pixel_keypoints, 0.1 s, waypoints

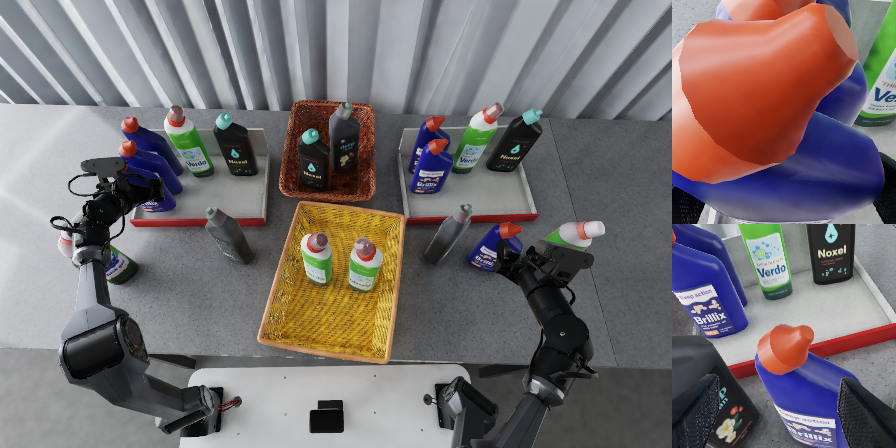R 365 50 764, 0 -59 80, 96 23 16, 64. L -467 -95 907, -9 -41 91, 99 -9 5, 87. Camera 926, 1 -44 -90

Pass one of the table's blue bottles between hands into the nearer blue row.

R706604501660530500700544501 L288474519322446516294450519
